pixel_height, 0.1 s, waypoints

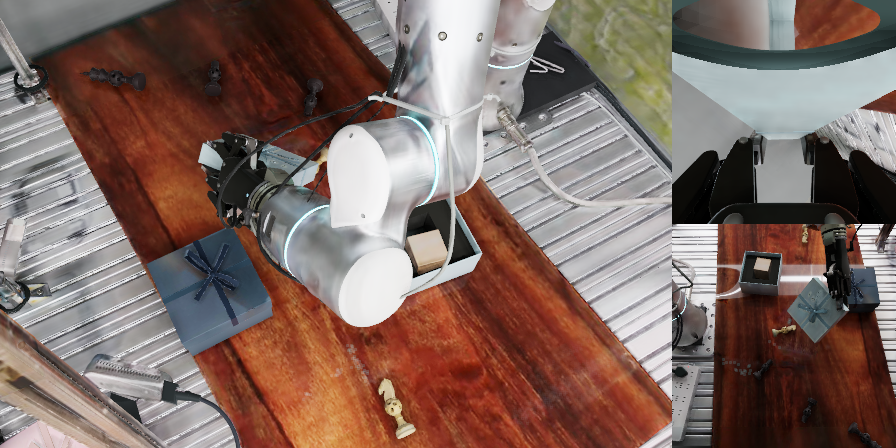R -171 825 537, -54 48 69, -27 68 -68, 32. Camera 1007, 2 89 46, 100 -2 0

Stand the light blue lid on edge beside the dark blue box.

R155138195461502532499
